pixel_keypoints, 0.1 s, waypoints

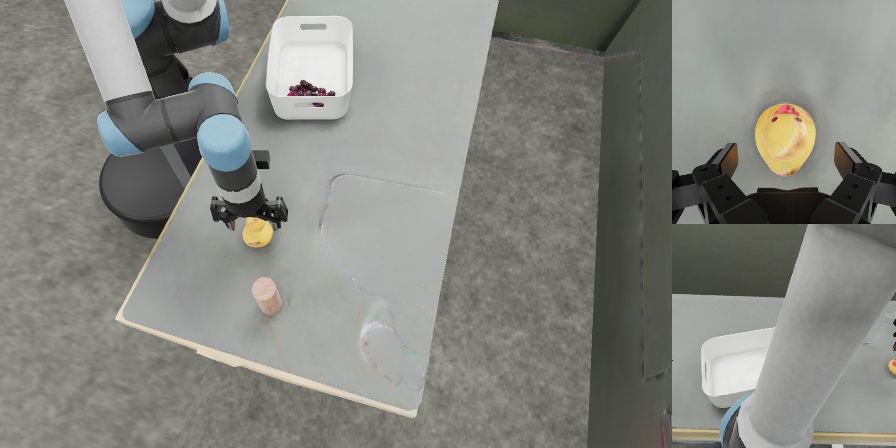R -170 3 929, 1 46 89, 100 0 -1, 85. Camera 885, 0 -46 -89

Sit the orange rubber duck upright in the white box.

R412468529399509525444509526
